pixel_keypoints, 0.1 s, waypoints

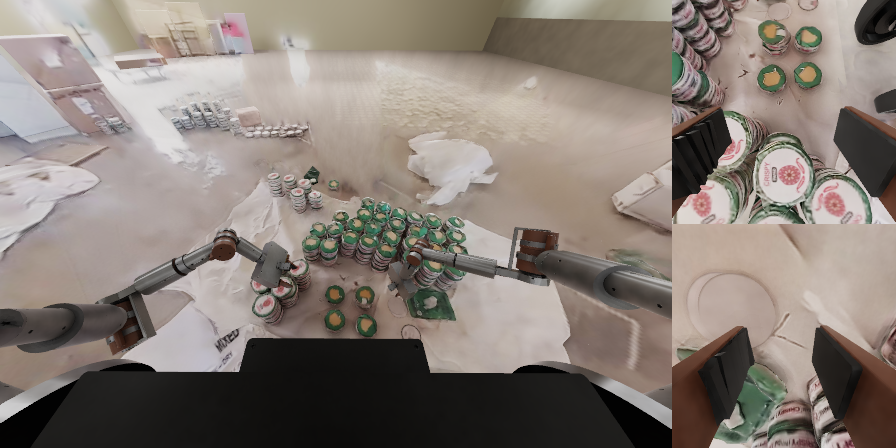R 290 320 912, 0 67 74, -34 -70 63, 40. L -179 207 744, 56 59 58, -9 74 -66, 72. Base. Camera 964, 1 -67 -75

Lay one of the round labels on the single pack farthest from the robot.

R563591531560614529554597527 L432556500452592505458564495 B500500500
